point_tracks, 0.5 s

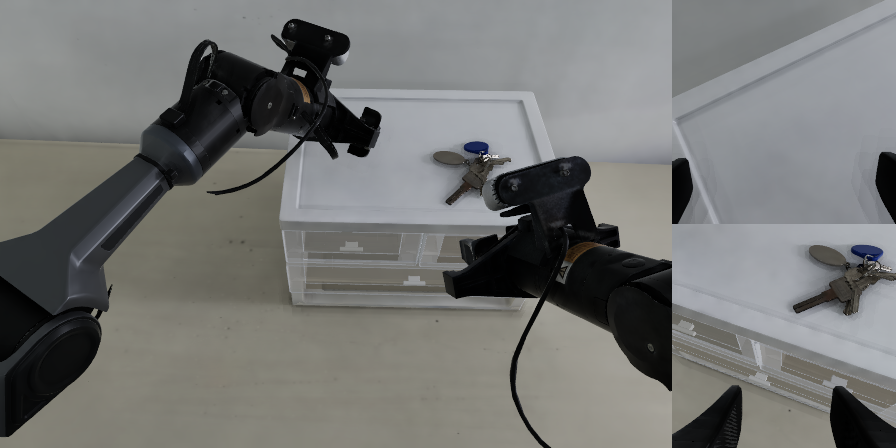R 159 20 531, -23 -16 96, 95 -25 19, 45. L 0 -135 666, 39 -8 92, 85 41 -32, 99. Camera 716, 0 -61 -79
0: (569.9, 273.1, 0.416)
1: (462.8, 251.8, 0.525)
2: (520.2, 235.2, 0.538)
10: (293.0, 106.6, 0.556)
11: (377.1, 134.7, 0.647)
12: (297.8, 102.4, 0.685)

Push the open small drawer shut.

0: (597.3, 281.9, 0.409)
1: (480.6, 263.9, 0.517)
2: (537.3, 244.9, 0.531)
10: (285.7, 96.1, 0.533)
11: (375.3, 123.0, 0.623)
12: (293.2, 90.1, 0.661)
